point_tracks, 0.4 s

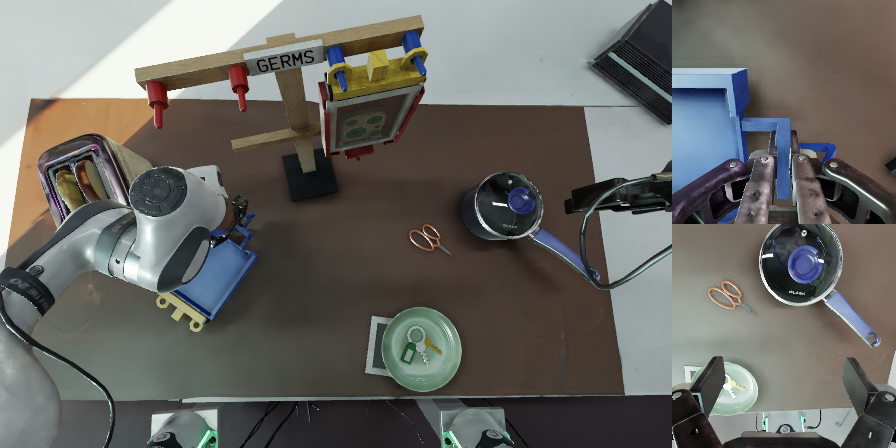R 381 -23 409, 3 14 99, 100 1 -3, 89. L -247 5 701, -5 14 99, 56 -81 15, 12. Camera 763, 2 -15 -99
0: (702.8, 185.6, 0.290)
1: (560.6, 207.9, 0.411)
2: (637.7, 208.1, 0.407)
10: (219.3, 218.2, 0.583)
11: (240.4, 220.7, 0.704)
12: (232.5, 231.2, 0.699)

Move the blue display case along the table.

10: (244.4, 233.0, 0.576)
11: (260.9, 235.4, 0.696)
12: (255.3, 241.5, 0.693)
